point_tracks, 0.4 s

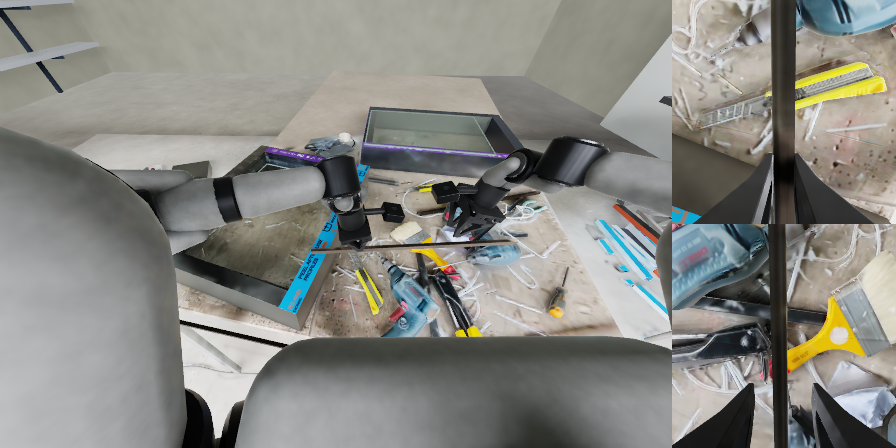R 280 10 557, -25 68 69, -5 -72 69, 33. L 56 54 578, 23 67 71, 6 71 -70, 12. Base. Camera 588, 0 -70 -71
0: (491.3, 188.1, 0.474)
1: (460.0, 236.7, 0.538)
2: (451.0, 220.1, 0.575)
10: (349.6, 211.2, 0.493)
11: (359.9, 251.2, 0.567)
12: (358.2, 241.1, 0.589)
base: (0.000, 0.000, 0.000)

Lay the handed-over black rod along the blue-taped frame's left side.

0: (495.4, 183.2, 0.469)
1: (465.5, 233.1, 0.535)
2: (453.8, 216.3, 0.570)
10: (325.7, 202.1, 0.506)
11: (338.9, 239.7, 0.586)
12: (337.8, 233.7, 0.600)
